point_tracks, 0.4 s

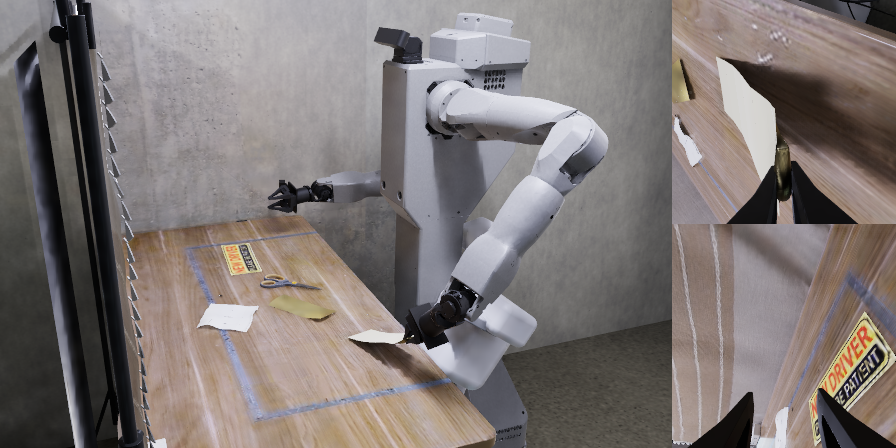R -235 -78 2352, -86 23 -45, -7 83 56, 39. L 177 279 1569, -44 49 75, 41 86 -32, 9. Camera 874, 0 -94 -34
0: (300.5, 195.7, 2.406)
1: (271.3, 195.7, 2.336)
2: (271.1, 209.5, 2.369)
10: (436.6, 320.5, 1.479)
11: (411.6, 344.5, 1.565)
12: (406.3, 333.7, 1.574)

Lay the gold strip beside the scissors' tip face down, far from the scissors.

0: (300.5, 195.7, 2.406)
1: (271.3, 195.5, 2.336)
2: (271.1, 209.6, 2.369)
10: (436.7, 332.3, 1.479)
11: (411.2, 353.4, 1.567)
12: (407.6, 345.8, 1.574)
